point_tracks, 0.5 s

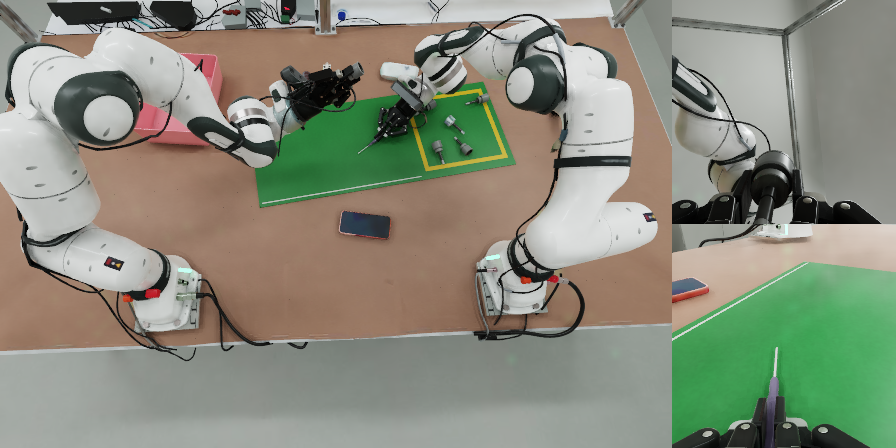R 150 -307 1155, -69 69 21, -65 -72 23, 10. L 40 -368 807, 83 -33 -46, -52 -15 -84, 32. Camera 1018, 1 -31 -95
0: (403.4, 111.3, 1.130)
1: (381.4, 140.0, 1.151)
2: (375.6, 134.5, 1.158)
10: (313.5, 99.7, 0.862)
11: (346.9, 69.4, 0.785)
12: (357.0, 80.5, 0.829)

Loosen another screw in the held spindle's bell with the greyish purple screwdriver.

0: (410.7, 95.5, 1.059)
1: (385.8, 125.4, 1.084)
2: (381.8, 121.4, 1.090)
10: (313.7, 99.3, 0.862)
11: (350.8, 74.1, 0.798)
12: (353.8, 75.8, 0.816)
